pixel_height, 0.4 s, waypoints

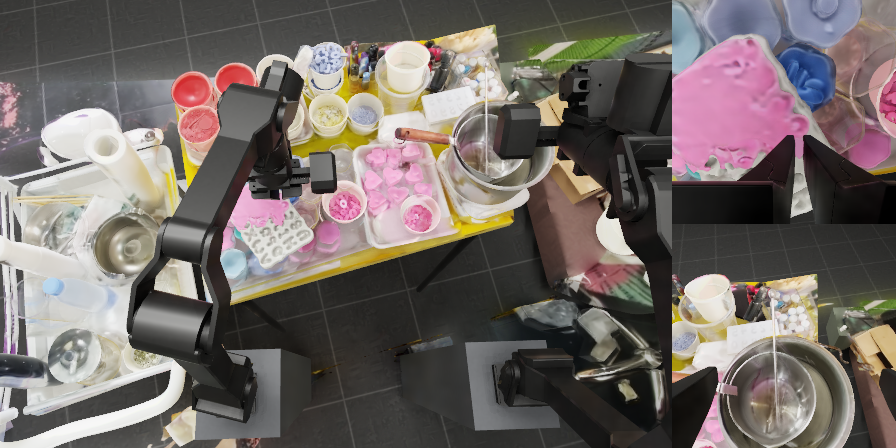R 280 529 321, -3 65 76, 100 0 4, 86. L -97 706 273, 0 100 -4, 100 0 7, 3. Camera 820, -1 95 30, 100 1 0

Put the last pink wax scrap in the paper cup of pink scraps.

R552112290500500500500 L346197117533539490497
